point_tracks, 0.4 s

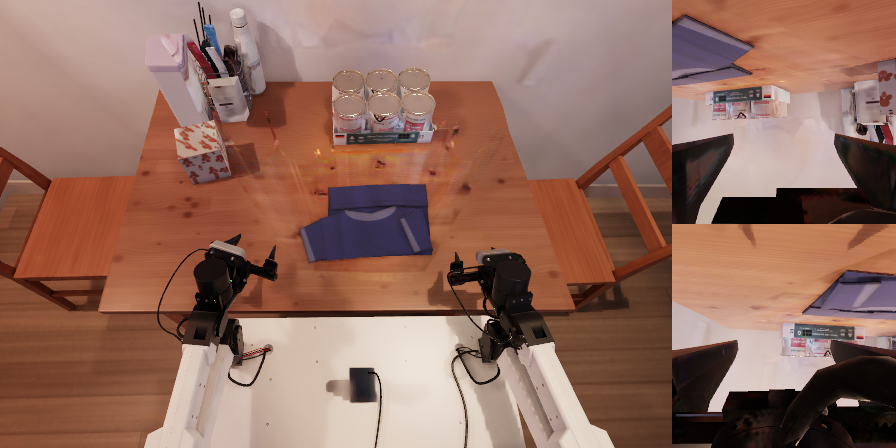R 334 73 929, -6 -52 85, -99 12 0, 87. L -187 47 909, 29 -61 73, -95 -29 13, 87. Camera 958, -2 -48 -88
0: (495.7, 287.2, 0.827)
1: (497.1, 251.7, 0.929)
2: (453.0, 256.9, 0.929)
10: (231.2, 280.9, 0.821)
11: (235.4, 237.3, 0.916)
12: (277.3, 250.8, 0.902)

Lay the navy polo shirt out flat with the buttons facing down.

0: (492.2, 277.2, 0.832)
1: (491.1, 244.6, 0.938)
2: (450.3, 253.3, 0.940)
10: (239.0, 271.1, 0.827)
11: (245.3, 231.6, 0.926)
12: (283.2, 247.2, 0.916)
